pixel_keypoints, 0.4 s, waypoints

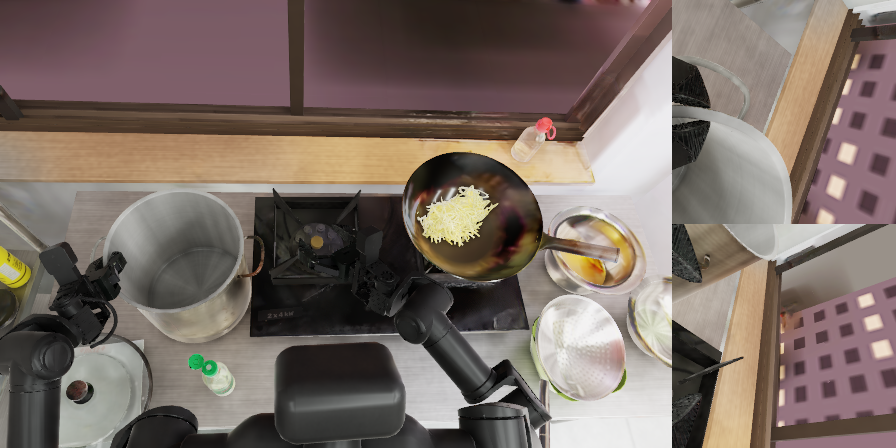R -59 12 1154, -63 -53 57, 77 -33 54, 95. L -516 77 1109, -18 -39 90, 94 -35 3, 12. Camera 1347, 7 -46 -89

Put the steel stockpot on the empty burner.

R434515445386486457431476464 L263589500281547500274552500
